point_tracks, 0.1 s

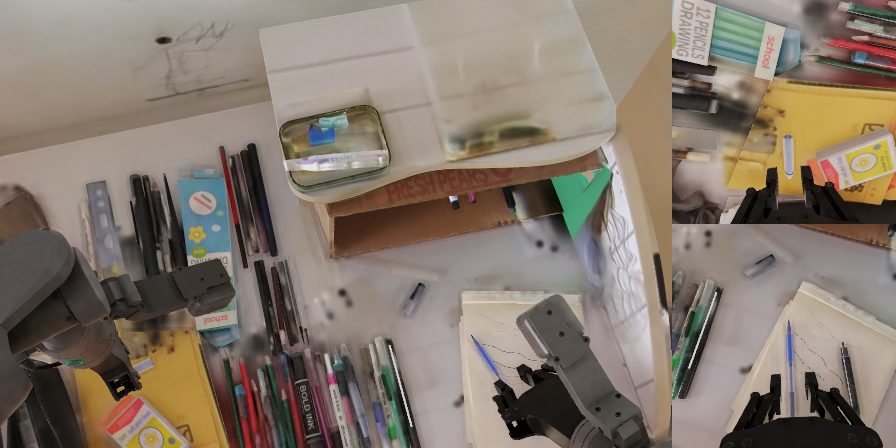R 184 163 854, -31 -18 93, 85 -50 19, 22. L -218 145 853, 0 34 94, 46 83 -30, 22. Camera 905, 0 -34 -94
0: (583.3, 430.3, 0.741)
1: (498.3, 393.3, 0.850)
2: (531.3, 371.6, 0.857)
10: (92.1, 340.4, 0.740)
11: (132.7, 382.9, 0.846)
12: (117.0, 347.2, 0.859)

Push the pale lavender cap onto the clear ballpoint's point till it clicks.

0: (583.7, 429.6, 0.742)
1: (499.2, 392.0, 0.850)
2: (531.1, 371.1, 0.858)
10: (92.1, 341.3, 0.741)
11: (132.1, 382.9, 0.848)
12: (116.6, 347.8, 0.861)
